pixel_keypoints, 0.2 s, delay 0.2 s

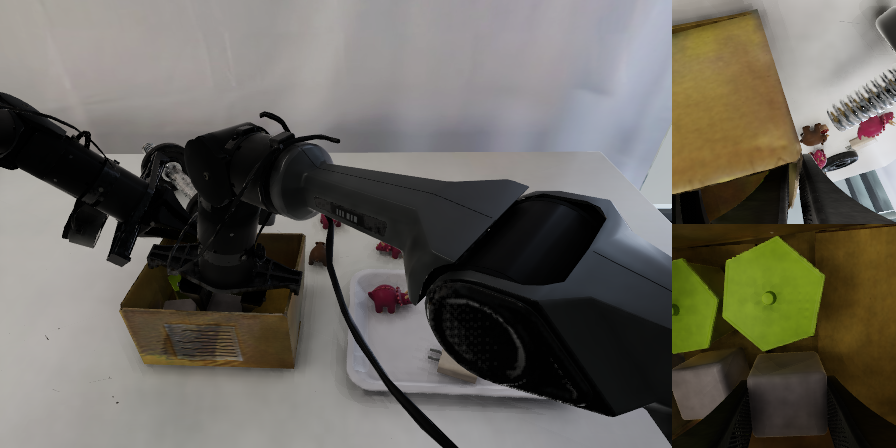R -131 97 537, -18 68 71, 98 19 6, 40. L -195 10 592, 67 48 57, 5 -80 60, 6. Camera 457, -1 -80 -60

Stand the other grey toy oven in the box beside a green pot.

R391530512360619507421635509 L267440500356502498352521503
